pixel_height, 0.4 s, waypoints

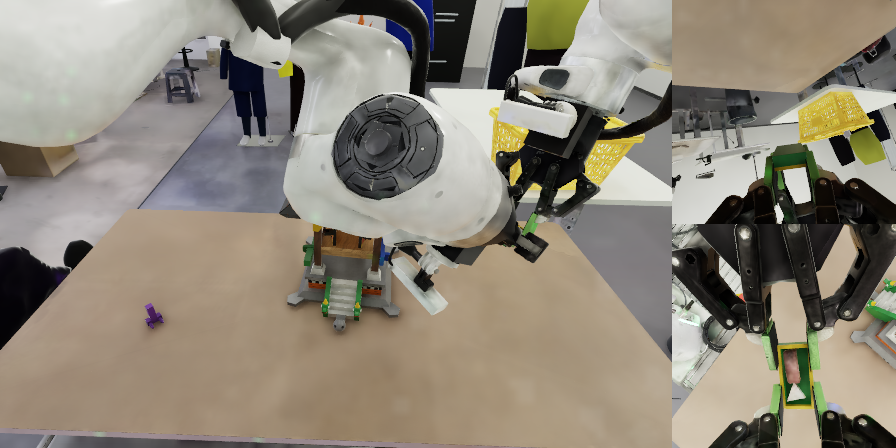R 267 299 436, -29 93 -24, -64 0 77, 30. L 234 292 407, 59 58 55, -62 -11 78, 30. Camera 577, 1 57 82, 100 -2 0

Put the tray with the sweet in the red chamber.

R517224278500500500474 L503231286500500500470
